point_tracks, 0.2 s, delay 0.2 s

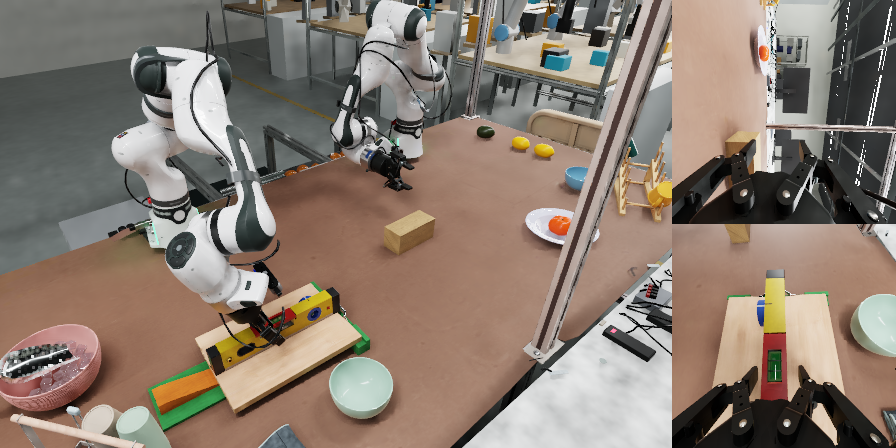R -147 254 1050, 39 60 70, 56 45 -70, 68. L 256 -157 1532, 59 43 -68, -1 -84 -54, 73. Camera 857, -1 -84 -55
0: (246.6, 308.2, 0.966)
1: (265.4, 320.5, 1.081)
2: (282.4, 343.6, 1.020)
10: (387.0, 166.7, 1.614)
11: (411.6, 166.2, 1.507)
12: (409.4, 190.4, 1.557)

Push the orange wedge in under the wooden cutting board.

0: (238.2, 300.1, 0.943)
1: (258.0, 313.0, 1.058)
2: (275.6, 336.4, 0.998)
10: (387.0, 166.8, 1.614)
11: (411.6, 166.3, 1.507)
12: (409.5, 190.4, 1.557)
